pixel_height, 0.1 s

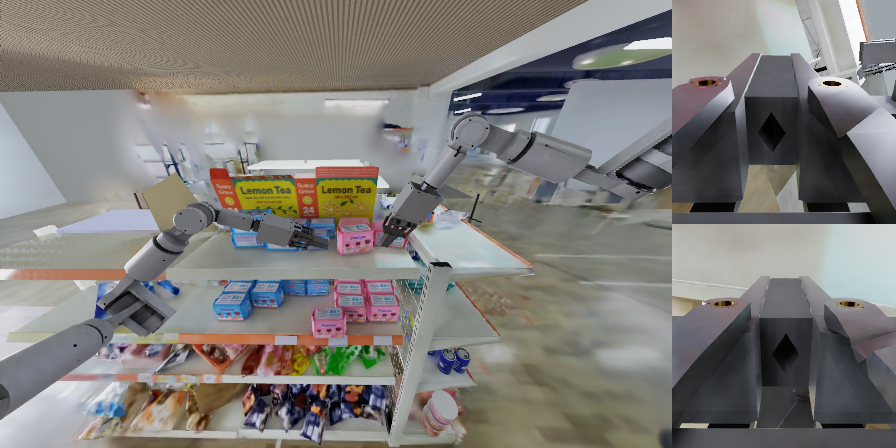R 153 313 514, -35 90 26, 94 33 10, 0. L -47 328 533, 89 41 18, 45 -83 -34, 0. Base. Camera 792, -1 44 90, 100 1 0

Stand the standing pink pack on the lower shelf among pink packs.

R385238484503500498500 L324241467501498502500 B500500500
